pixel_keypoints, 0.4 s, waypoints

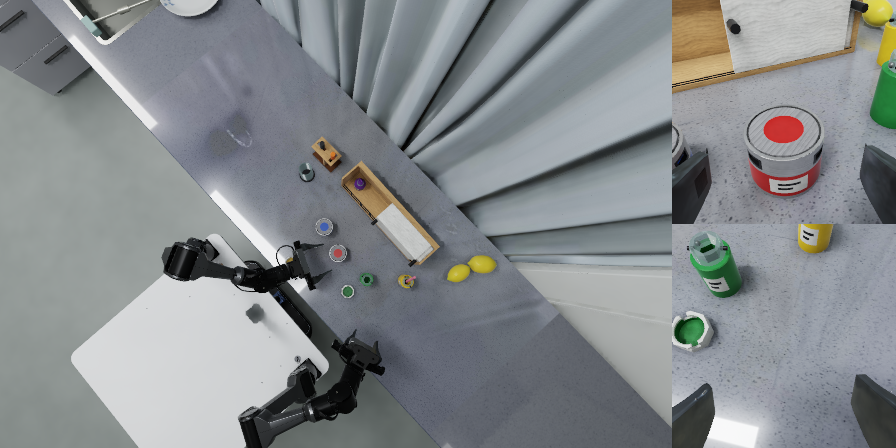R 89 358 1128, 33 -51 80, 87 49 -5, 69. L -42 117 1233, 90 -29 34, 34 94 -9, 85. Camera 1299, 0 -10 -100

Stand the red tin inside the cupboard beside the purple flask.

R517719500515660500542683500 L470561526507567524496521525
